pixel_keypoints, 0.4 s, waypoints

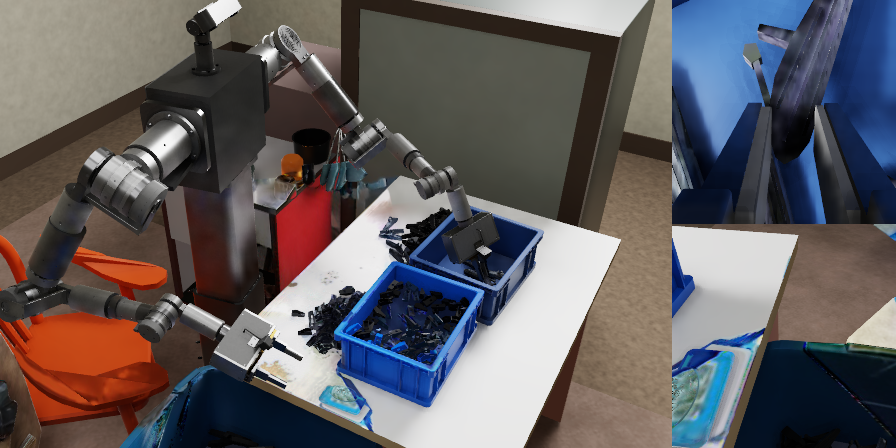R -102 319 1620, 88 46 -9, -35 53 -77, 80. L 413 139 2069, 36 89 29, -81 45 -38, 13. Camera 1332, 0 -83 -56

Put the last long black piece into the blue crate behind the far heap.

R406677499 L634520501641583499653571502
